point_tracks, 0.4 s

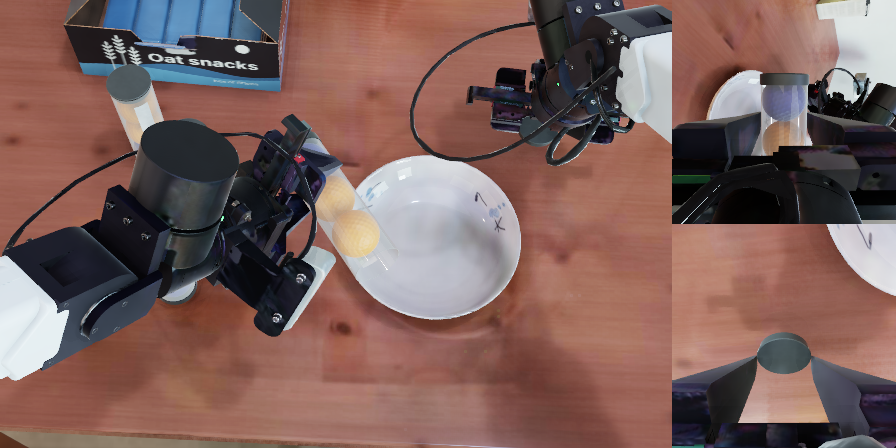R 211 -107 816, 3 7 100, -99 -14 4, 44. L -15 -36 661, 61 -31 73, 42 -66 -62, 41. Camera 741, 1 -44 -90
0: (570.2, 93.8, 0.696)
1: (570.8, 124.7, 0.815)
2: (509.0, 116.7, 0.817)
10: (215.7, 225.6, 0.573)
11: (333.8, 155.2, 0.642)
12: (304.3, 206.4, 0.680)

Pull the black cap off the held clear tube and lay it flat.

0: (563.2, 110.0, 0.733)
1: (546.2, 138.9, 0.851)
2: (527.6, 136.2, 0.853)
10: (214.5, 223.7, 0.570)
11: (322.2, 168.5, 0.651)
12: (312.6, 185.1, 0.664)
